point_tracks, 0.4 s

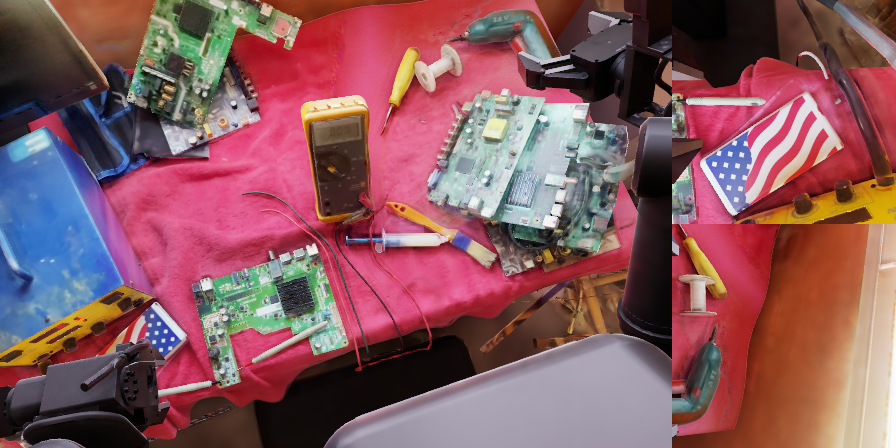R 277 -244 683, -44 -55 71, 85 -50 13, 107. L -226 201 648, 0 25 97, -19 -95 25, 45. Camera 776, 0 -26 -97
0: (622.8, 68.8, 0.597)
1: (508.0, 60.3, 0.674)
2: (585.2, 16.3, 0.691)
10: (115.7, 390.8, 0.532)
11: (152.2, 359.0, 0.656)
12: (157.4, 412.5, 0.640)

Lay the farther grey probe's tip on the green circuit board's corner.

done
